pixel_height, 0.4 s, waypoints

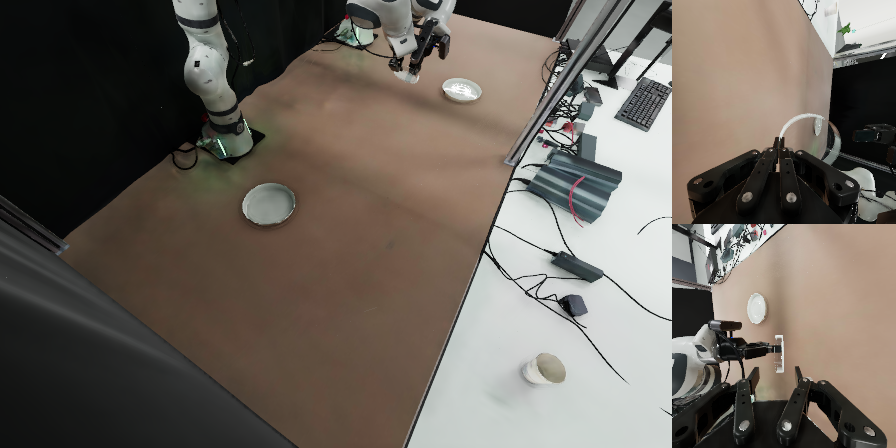R 251 571 1099, 31 79 52, -41 61 -68, 60. L 306 688 1187, -43 59 -69, -30 -81 -50, 4. Camera 863, 1 83 56, 100 -1 0

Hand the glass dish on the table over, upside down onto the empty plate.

R405060290500500500501 L409077180498500501496
